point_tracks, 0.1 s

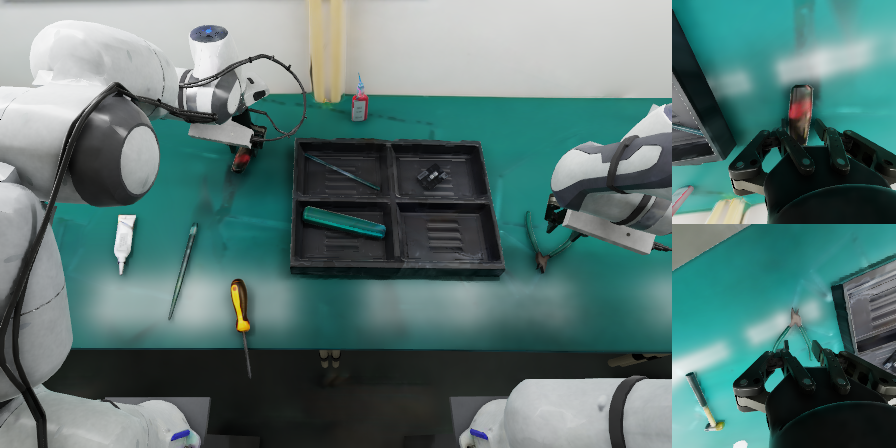R 475 16 851, 0 47 88, -91 -36 19, 44. L -235 -188 1042, 0 47 88, -98 -19 10, 53. Camera 847, 1 -47 -88
0: (595.3, 202.0, 0.745)
1: (578.6, 237.4, 0.845)
2: (547.3, 226.3, 0.857)
10: (234.0, 117.8, 0.936)
11: (230.6, 148.3, 1.045)
12: (258.0, 153.1, 1.038)

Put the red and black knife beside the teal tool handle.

0: (595.4, 202.1, 0.745)
1: (578.7, 237.5, 0.845)
2: (547.3, 226.3, 0.857)
10: (233.8, 117.6, 0.933)
11: (230.2, 148.3, 1.043)
12: (257.8, 153.1, 1.036)
